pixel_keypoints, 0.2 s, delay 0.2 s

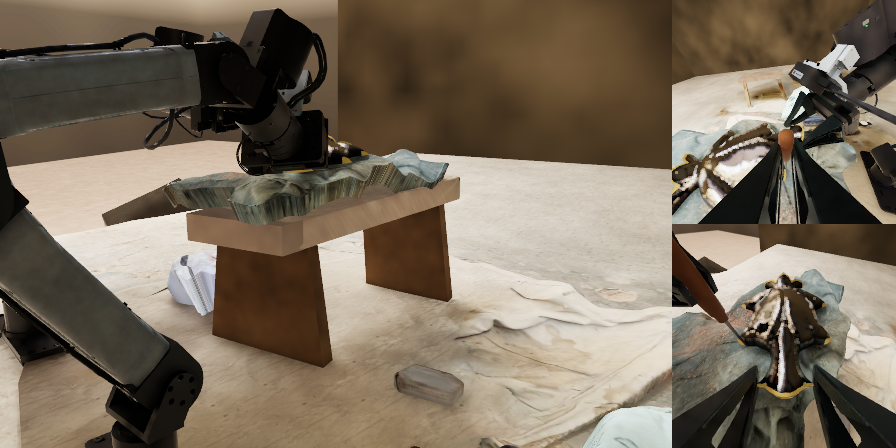R -49 -84 779, 21 24 95, 98 -6 -20, 57. L -107 -156 819, 84 26 -47, -53 29 -80, 13. Camera 415, 0 -97 -24

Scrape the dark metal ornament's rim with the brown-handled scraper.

R437356500452410495477407505 L377311484437331493445328480
